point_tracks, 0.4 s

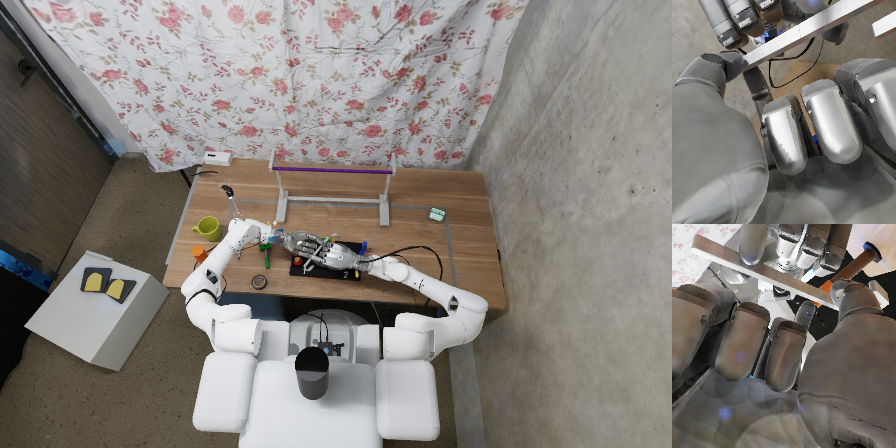R -90 128 1349, -72 -11 69, 52 58 63, 21, tips -59 -145 235, -56 -174 235, -29 -143 139, -8 -144 135, 11 -149 126. L -45 72 1357, 73 18 -65, 48 53 69, 2, tips -56 160 215, -58 172 217, -33 154 124, -12 156 120, 8 162 113. Camera 1420, 0 -51 -86
0: (335.1, 263.6, 1.267)
1: (309.3, 254.9, 1.336)
2: (315.4, 260.6, 1.362)
3: (-0.059, -0.145, 0.235)
4: (-0.056, -0.174, 0.235)
5: (-0.029, -0.143, 0.139)
6: (-0.008, -0.144, 0.135)
7: (0.011, -0.149, 0.126)
10: (302.9, 236.5, 1.435)
11: (325.6, 244.4, 1.365)
12: (322.6, 241.4, 1.349)
13: (-0.056, 0.160, 0.215)
14: (-0.058, 0.172, 0.217)
15: (-0.033, 0.154, 0.124)
16: (-0.012, 0.156, 0.120)
17: (0.008, 0.162, 0.113)

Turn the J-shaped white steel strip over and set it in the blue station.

0: (348.3, 260.0, 1.229)
1: (320.5, 250.9, 1.296)
2: (326.1, 258.3, 1.322)
3: (-0.059, -0.146, 0.235)
4: (-0.056, -0.173, 0.235)
10: (303.1, 233.4, 1.429)
11: (326.3, 244.1, 1.366)
12: (323.9, 241.9, 1.351)
13: (-0.057, 0.160, 0.216)
